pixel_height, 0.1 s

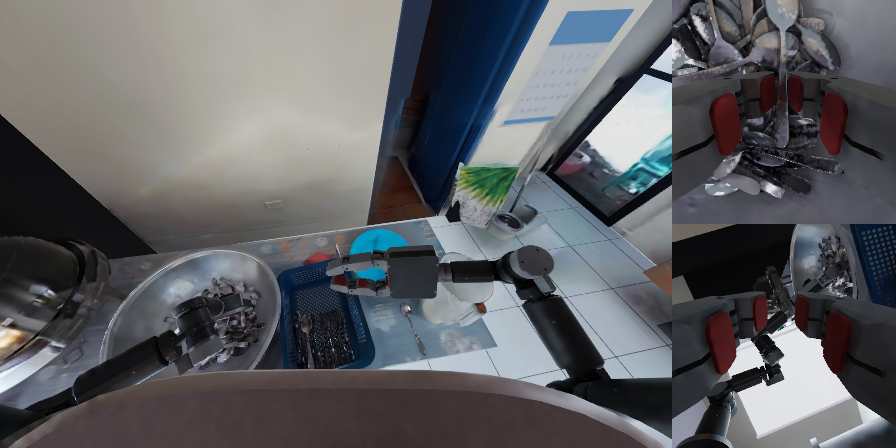R -13 562 282, -97 22 8, 18 92 -34, 37. L -366 884 306, -12 94 32, 94 1 34, 22. Base. Head 0 50. Camera 933, 0 77 63, 100 0 0

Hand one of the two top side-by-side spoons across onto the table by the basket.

R332276372500500500497 L242309047500500500508 B500500500
